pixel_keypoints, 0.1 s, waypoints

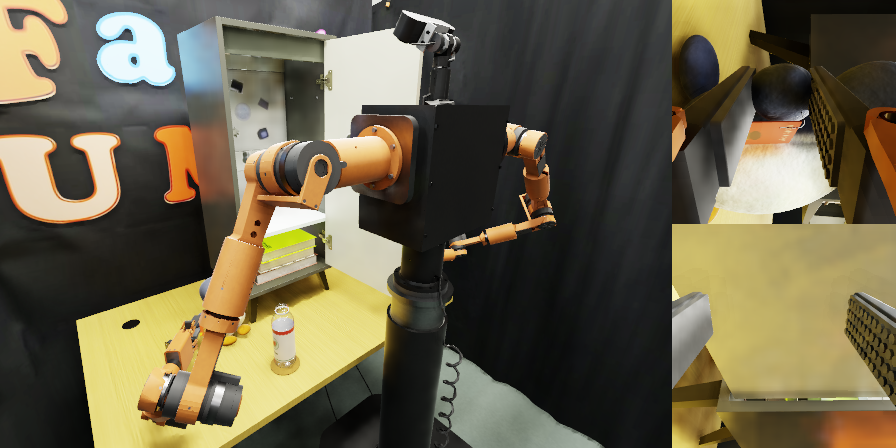R 162 139 1185, -97 8 -22, 0 -94 -34, 65. L -438 314 1030, -9 -27 96, 0 -96 -27, 26. Camera 739, 0 -94 -34

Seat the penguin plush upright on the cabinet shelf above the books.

R574552500544575501545539498 L349684500361645503362653496
